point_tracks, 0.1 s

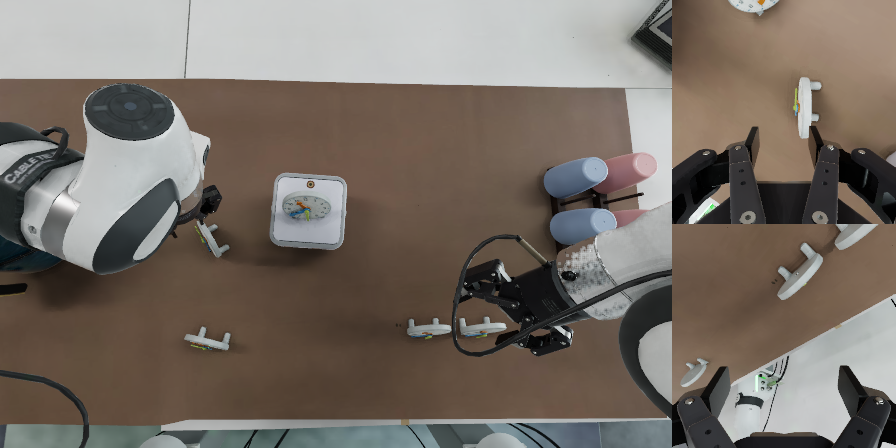R 224 154 510, -40 49 78, 69 71 -9, 87. L -280 3 599, -28 31 91, 79 -45 40, 48. Camera 765, 1 -14 -99
0: (544.2, 297.2, 0.417)
1: (451.7, 295.9, 0.515)
2: (501.1, 345.8, 0.506)
10: (175.4, 201.8, 0.490)
11: (204.0, 217.4, 0.613)
12: (168.2, 234.1, 0.586)

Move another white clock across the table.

0: (544.3, 297.2, 0.417)
1: (451.7, 295.8, 0.515)
2: (501.1, 345.7, 0.506)
10: (198.3, 207.6, 0.539)
11: (220.8, 220.6, 0.661)
12: (188.5, 236.5, 0.634)
